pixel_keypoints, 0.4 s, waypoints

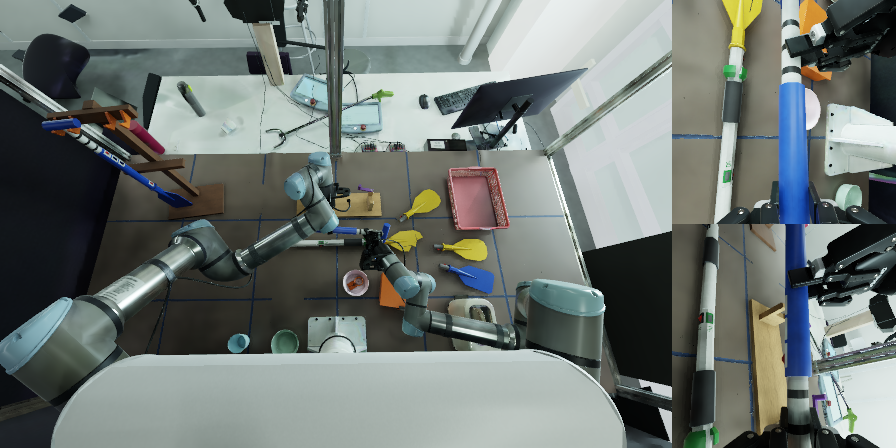R 127 38 1091, -37 -58 72, 14 -81 -58, 22. L -26 22 1074, 10 79 61, 8 60 -79, 29. Camera 1276, -1 -32 -95

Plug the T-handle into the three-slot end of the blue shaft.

R544542500529522505532505494 L490472500494510511493505489
